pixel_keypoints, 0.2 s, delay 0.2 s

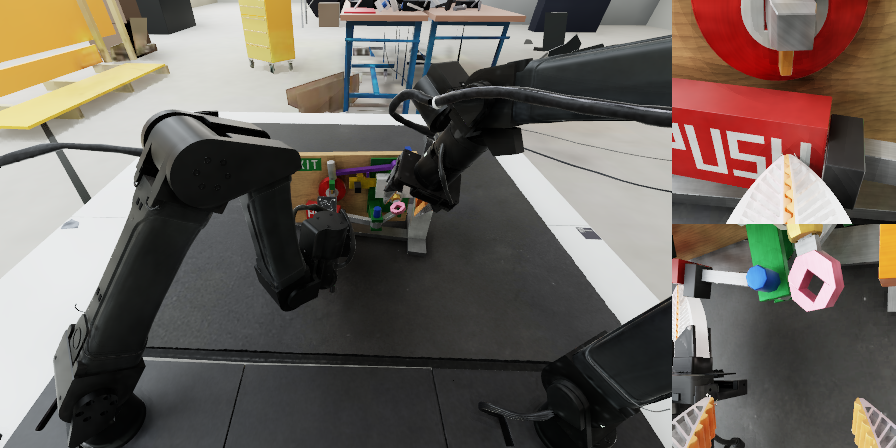R 121 -35 531, -27 44 86, 92 37 10, 56. L -10 -7 662, 9 -50 86, 100 4 -8, 0. Camera 487, 0 -76 -65

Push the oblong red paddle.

R606409500547458499588483501 L491522538500480532491479531
